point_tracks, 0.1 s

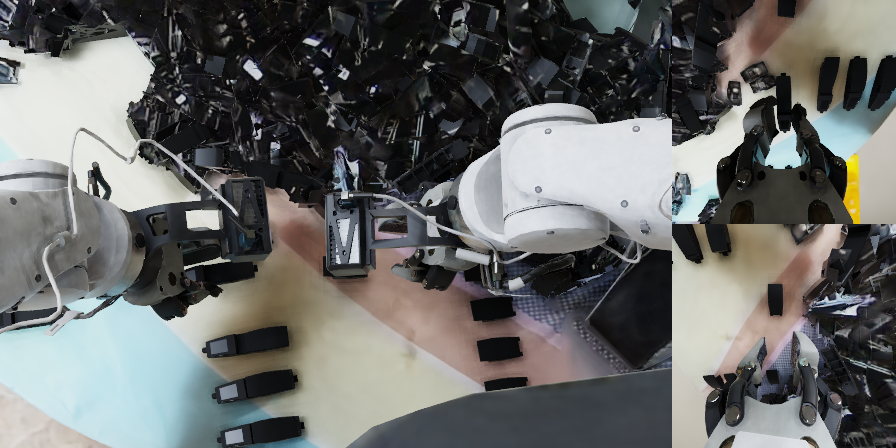R 63 26 968, -43 24 87, -3 -97 26, 33. L -126 48 959, 41 16 90, 16 96 -24, 19. Camera 990, 0 -25 -97
0: (468.2, 219.7, 0.863)
1: (402.5, 277.2, 0.961)
2: (400.0, 223.9, 0.975)
10: (130.2, 258.0, 0.851)
11: (207.6, 293.4, 0.954)
12: (202.6, 254.3, 0.963)

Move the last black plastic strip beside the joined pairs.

0: (468.5, 219.6, 0.863)
1: (402.9, 277.2, 0.961)
2: (400.3, 223.4, 0.975)
10: (145.5, 270.1, 0.855)
11: (220.2, 295.1, 0.960)
12: (217.6, 274.9, 0.965)
